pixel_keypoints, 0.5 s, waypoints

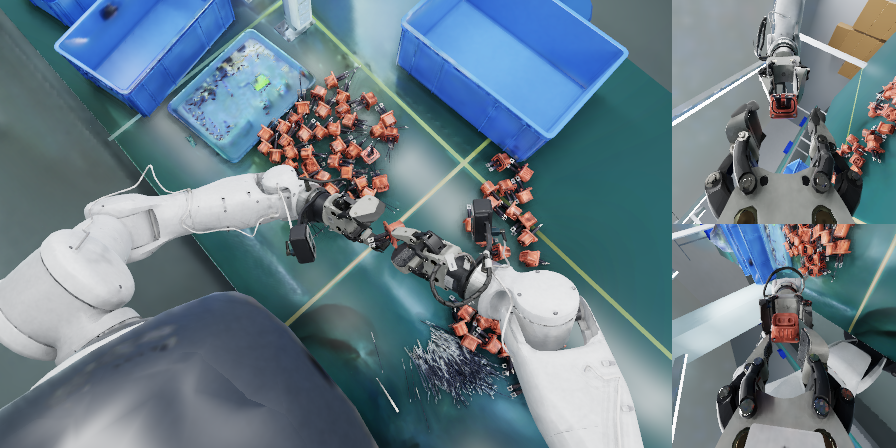R 106 29 724, -67 -39 63, 22 71 67, 37. L 77 12 754, 74 32 -59, 22 71 67, 63. Camera 1034, 0 -25 -97

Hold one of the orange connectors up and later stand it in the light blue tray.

R623574500561520518564531483 L499482489551526469548502506
